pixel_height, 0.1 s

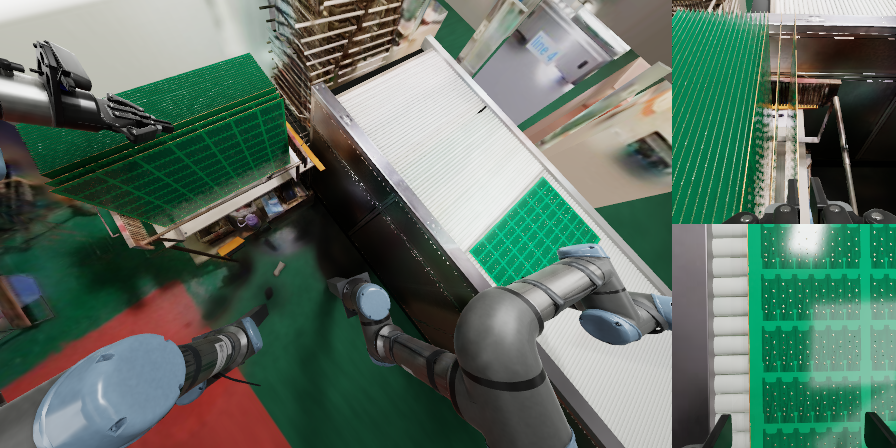R 808 638 -55, -5 99 12, 79 -3 61, 88. L -360 466 356, 59 70 41, 61 -4 -80, 12. Camera 674, 16 96 25, 99 -16 0

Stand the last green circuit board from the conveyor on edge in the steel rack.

R512286022493500494499 L166127208500500500499
